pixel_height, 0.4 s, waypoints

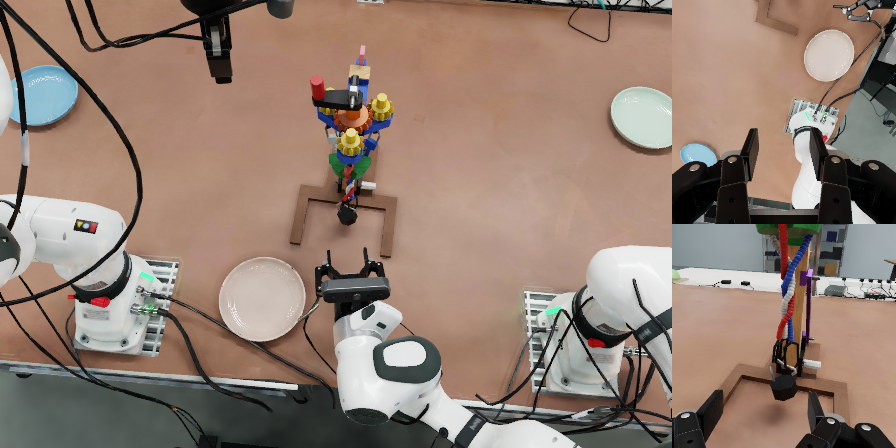R 36 992 355, -7 34 94, 100 0 8, 74. L -151 547 473, -9 100 -1, 16 0 -99, 46. Camera 1153, 1 92 39, 100 -1 0

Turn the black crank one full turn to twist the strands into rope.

R347253161500500500499 L221065602500499500499
